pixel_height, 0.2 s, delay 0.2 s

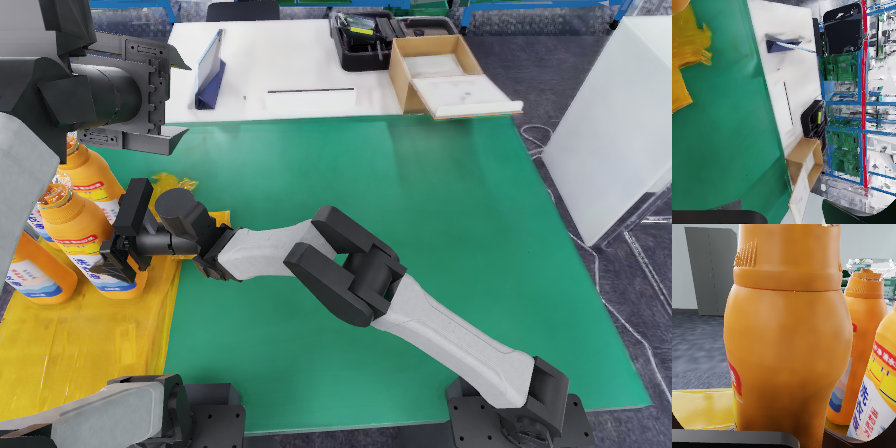R -397 596 358, -100 2 -2, -2 1 100, 63. L -195 326 432, -4 57 82, 15 -81 57, 74. Camera 736, 1 81 58, 100 -1 0

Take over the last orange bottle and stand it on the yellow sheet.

R100254144500500501460 L184100407499500500500
